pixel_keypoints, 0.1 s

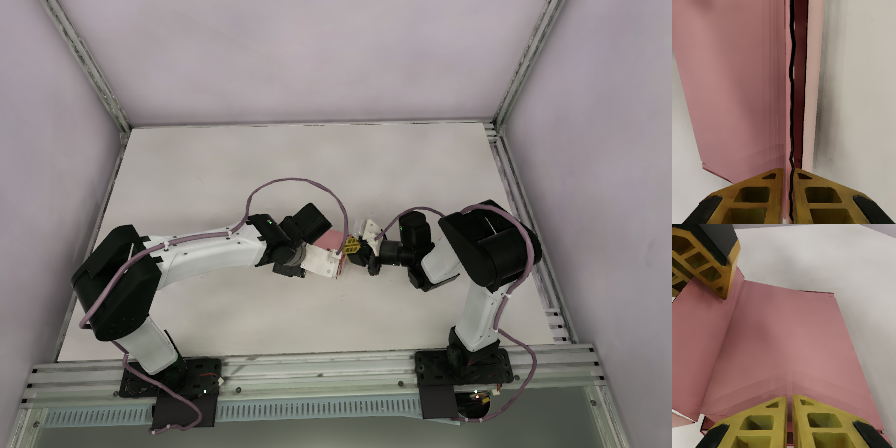R 22 59 949, -91 -6 40, 27 -83 49, 0. L -82 72 919, 9 14 99, -26 96 -11, 1. Camera 900, 1 -53 -85

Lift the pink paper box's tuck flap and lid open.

R559548505509548508511538509 L453515465463532468464524468
